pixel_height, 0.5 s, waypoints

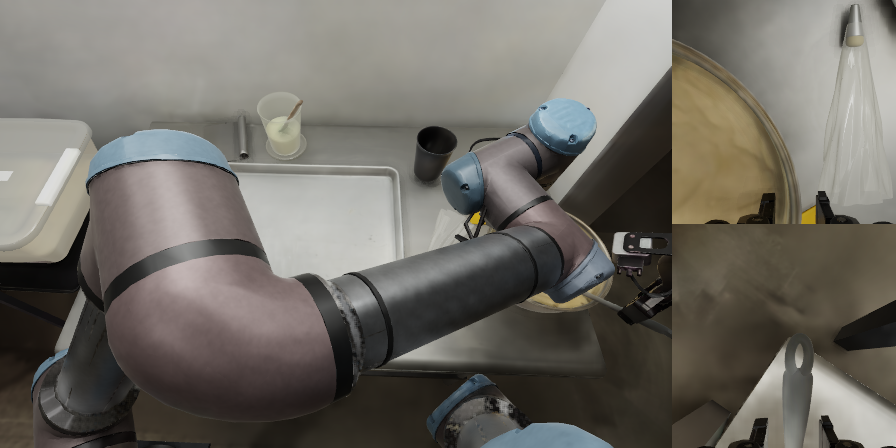R 486 575 189, 5 100 -7, -86 0 -51, 36. L 320 628 390, 10 99 14, -80 0 60, 30. Camera 752, -1 85 53, 100 1 0

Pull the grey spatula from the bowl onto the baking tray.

R631311169500500500501 L494223125500500500499
